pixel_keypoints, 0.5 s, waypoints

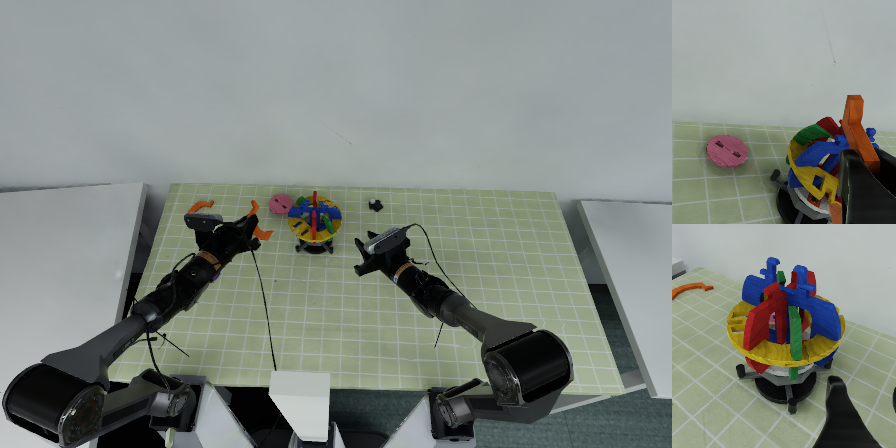R 69 37 901, -52 -48 71, 83 -45 31, 30. L -191 -8 847, 44 -60 67, 86 9 -50, 8. Camera 944, 2 -55 -83

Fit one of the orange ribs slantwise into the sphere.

R561565500519531499538515502 L407538602450509588445501580
